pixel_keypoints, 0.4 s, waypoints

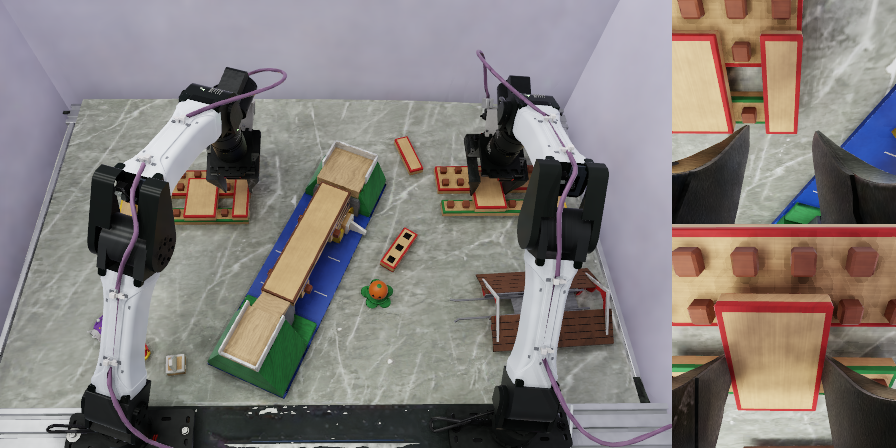R 314 -75 1154, -4 33 94, 100 0 4, 63. L -192 -78 1089, -1 29 96, 100 0 2, 46. Camera 974, 3 -52 -85

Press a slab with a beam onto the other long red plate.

R669409499641443501661443500 L392405500421441500385441500
